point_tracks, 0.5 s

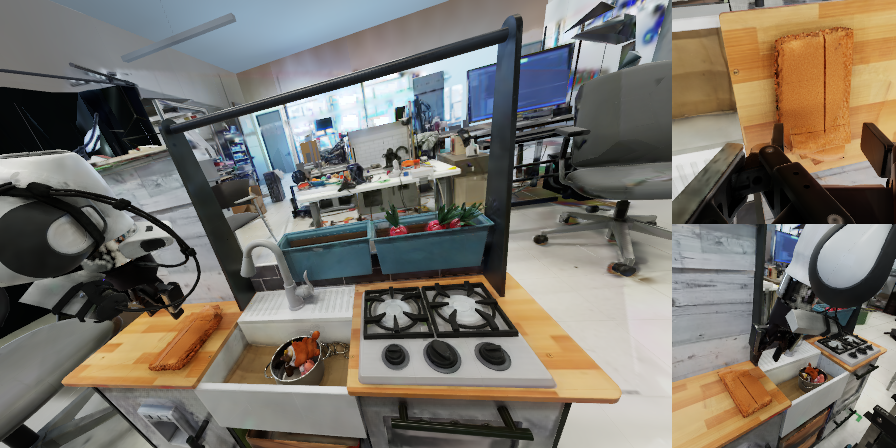R -375 193 467, 3 82 57, -98 -9 18, 60. Camera 403, -21 -91 -37
0: (134.2, 274.5, 0.399)
1: (181.0, 315.0, 0.460)
2: (150.7, 309.1, 0.475)

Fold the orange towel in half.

0: (134.3, 274.8, 0.402)
1: (180.5, 315.1, 0.463)
2: (149.9, 309.3, 0.477)
